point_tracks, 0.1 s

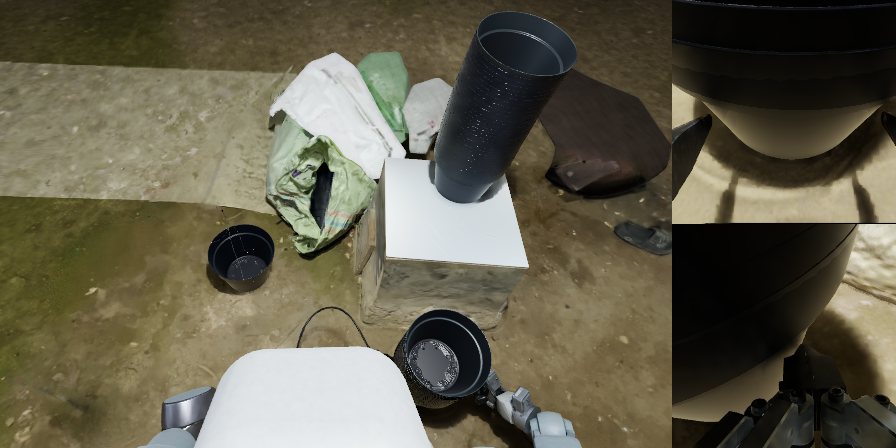R 373 453 1252, -56 -23 80, 77 -50 40, 0. L 189 458 1230, 84 21 50, 14 81 -57, 101. Camera 1349, 4 -58 -81
0: (491.5, 393.7, 1.157)
1: (455.6, 373.9, 1.248)
2: (459.8, 369.7, 1.256)
10: (366.9, 375.0, 1.169)
11: (403.4, 397.3, 1.195)
12: (394.3, 356.1, 1.264)

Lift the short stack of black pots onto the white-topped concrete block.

0: (489.0, 394.4, 1.155)
1: (452.8, 374.9, 1.245)
2: (457.0, 370.6, 1.253)
10: (369.6, 374.4, 1.166)
11: (406.5, 396.8, 1.190)
12: (397.4, 355.4, 1.260)
